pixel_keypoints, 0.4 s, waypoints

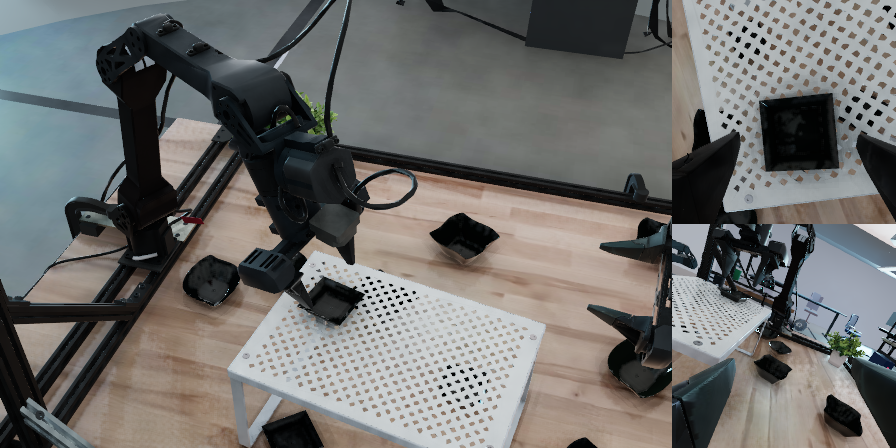R 329 67 950, -95 -21 25, 30 -87 40, 80. L -12 64 933, 34 77 54, -60 62 -51, 79. Camera 861, 0 -76 -64

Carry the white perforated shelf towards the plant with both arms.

R854655462743694483753569450 L379452508421595521479501472
